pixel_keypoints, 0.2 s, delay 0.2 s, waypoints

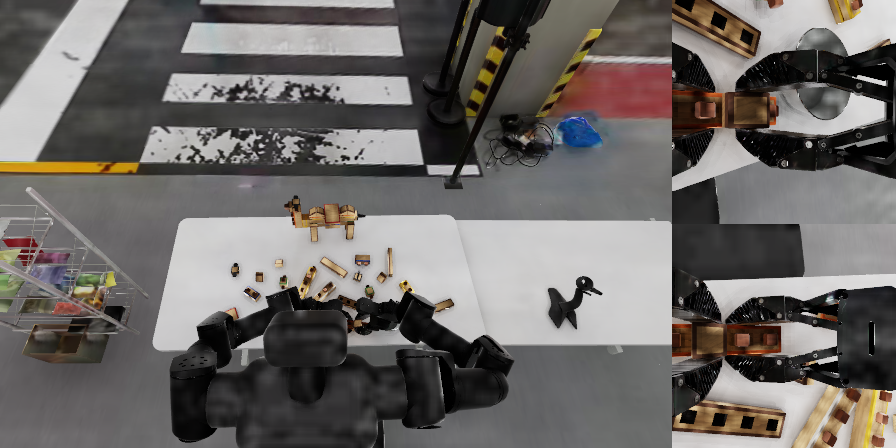R 89 386 1386, -51 40 76, 12 -84 53, 31. L 48 399 1415, 69 45 57, -12 84 -53, 31. Camera 1429, 2 -53 -85

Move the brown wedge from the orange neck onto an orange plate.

R542638493522655497523640491 L491637500511657503513644497
